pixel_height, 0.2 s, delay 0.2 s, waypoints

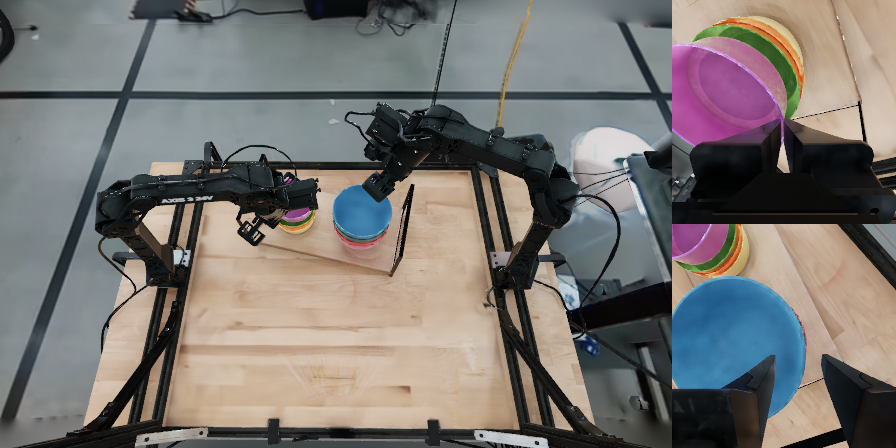R 110 720 433, -30 95 5, 64 16 75, 35. L -152 767 381, -5 94 34, -63 23 -74, 2. Camera 932, 0 91 42, 100 0 0

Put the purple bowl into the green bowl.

R382185212500500501501 L277217145500499499498
